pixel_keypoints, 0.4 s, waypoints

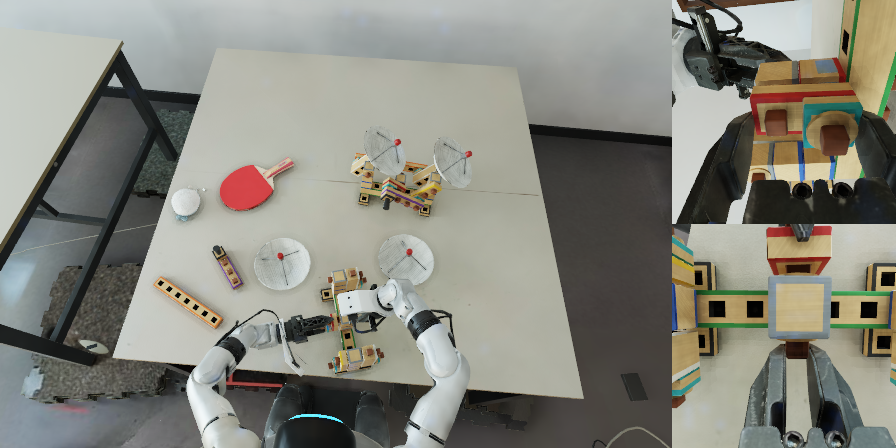R 55 230 959, -48 49 73, -17 -87 46, 13. L -17 246 966, 98 -19 11, -2 44 90, 63. Camera 1050, 1 -47 -88

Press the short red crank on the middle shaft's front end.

R546614499518647499517634493 L448661499495650479495644516
